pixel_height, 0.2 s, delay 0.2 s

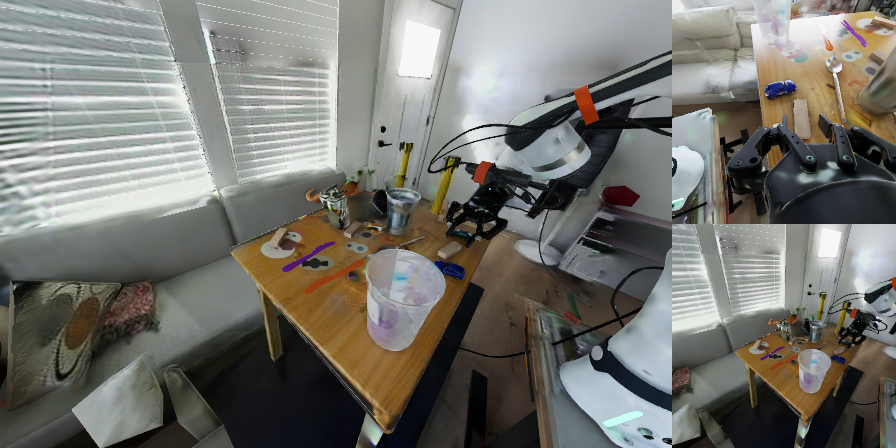R 332 333 458, -63 63 -46, -57 3 82, 53. Camera 371, 1 54 84, 100 -1 0

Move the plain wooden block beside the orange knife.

R455244020503500501499
